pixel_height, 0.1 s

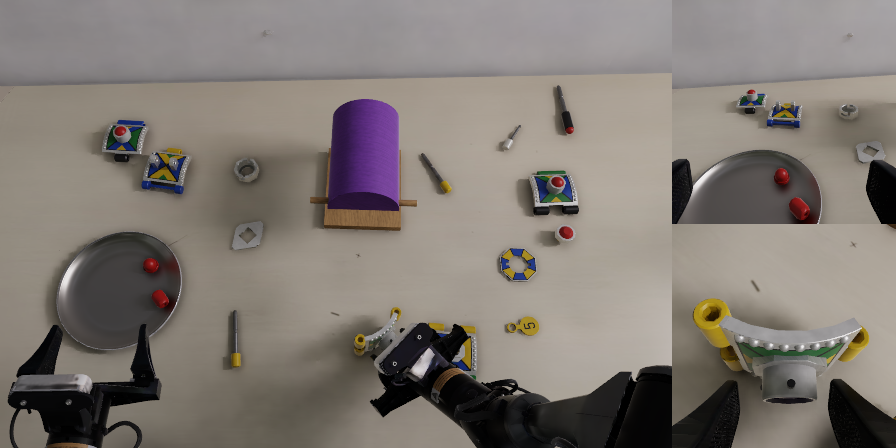R 63 834 187, -45 71 54, 76 -1 65, 52. L -312 684 171, -5 21 98, 99 10 3, 100. Camera 872, -2 90 43, 100 3 0

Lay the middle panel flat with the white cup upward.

R393349038500500500460
